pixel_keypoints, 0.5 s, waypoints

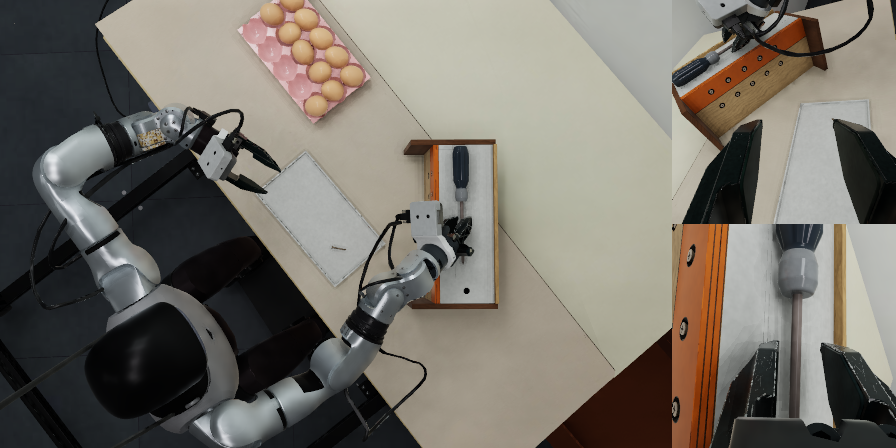R 217 -5 1084, 55 -55 62, 74 -3 -68, 23. L -111 -74 1019, 83 50 24, -56 78 29, 40. Camera 1221, 0 -4 -100

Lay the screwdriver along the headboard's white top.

R590561495610500498633498495 L368374500422456501443409499
